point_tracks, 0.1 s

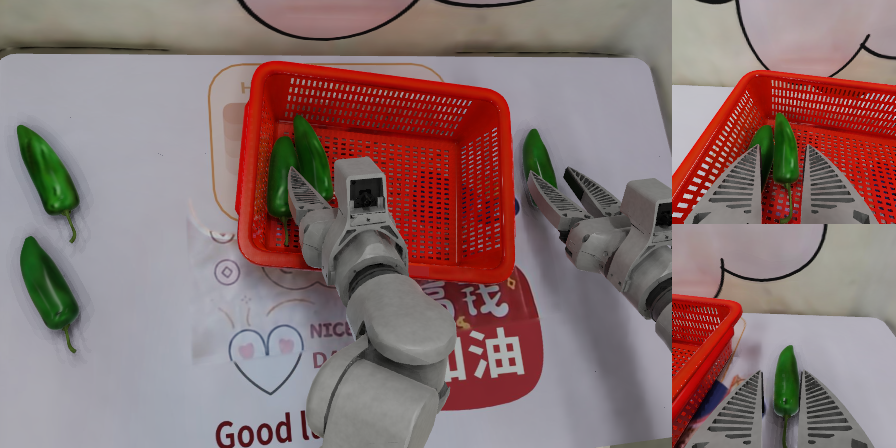R 301 -61 848, -24 -57 78, 97 -12 22, 48. L -20 -61 775, -24 -50 83, 97 -11 21, 57. Camera 799, 18 -25 -95
0: (604.3, 230.4, 0.754)
1: (531.4, 182.5, 0.841)
2: (575.1, 177.5, 0.856)
10: (344.0, 223.1, 0.675)
11: (349.7, 173.0, 0.783)
12: (290.4, 178.8, 0.767)

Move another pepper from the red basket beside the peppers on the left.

0: (604.4, 230.3, 0.754)
1: (530.9, 182.6, 0.841)
2: (575.5, 177.5, 0.856)
10: (345.5, 216.1, 0.679)
11: (351.5, 169.6, 0.789)
12: (291.7, 175.4, 0.772)
